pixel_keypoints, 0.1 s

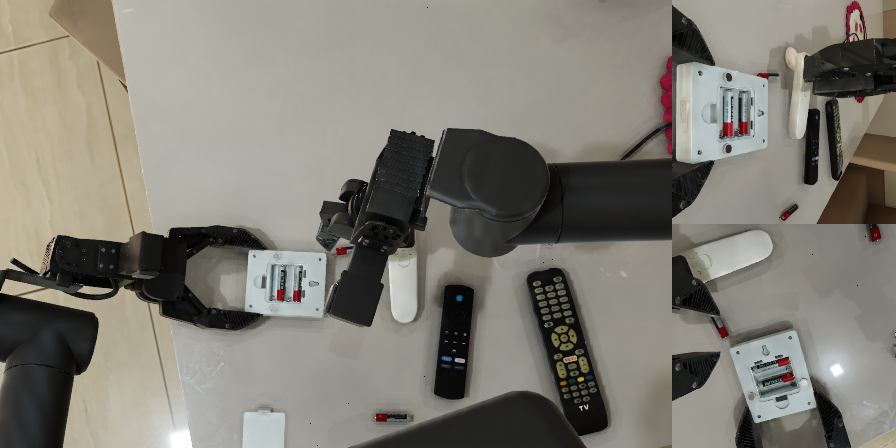R 9 24 1012, -17 25 95, -94 -34 -8, 34. L -93 76 1069, 90 14 40, -5 97 -22, 82. Camera 1074, 0 -22 -98

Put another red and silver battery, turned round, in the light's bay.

R530486497534524500486523495 L336572500426623504429553496
